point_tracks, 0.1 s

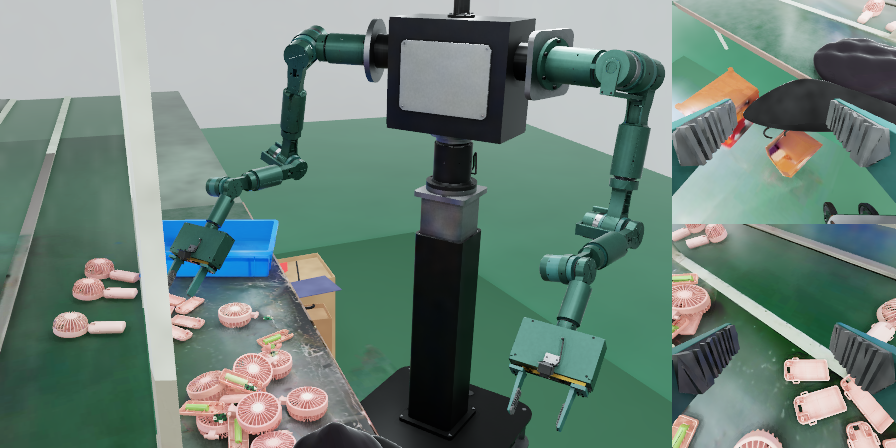R -393 158 1767, -41 85 -33, -82 -18 55, 80. L 355 338 1250, -42 84 -35, -82 -20 53, 80. Base. Camera 911, 0 -94 -34
0: (201.8, 245.6, 1.807)
1: (193.5, 291.3, 1.740)
2: (165.9, 282.4, 1.795)
10: (557.3, 353.3, 1.292)
11: (509.2, 404.7, 1.276)
12: (564.1, 423.9, 1.223)
base: (0.000, 0.000, 0.000)

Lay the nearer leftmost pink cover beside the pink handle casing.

0: (202.0, 245.7, 1.807)
1: (193.6, 291.4, 1.740)
2: (166.0, 282.4, 1.795)
10: (557.3, 353.3, 1.292)
11: (509.2, 404.8, 1.276)
12: (564.2, 423.9, 1.223)
base: (0.009, 0.000, 0.015)
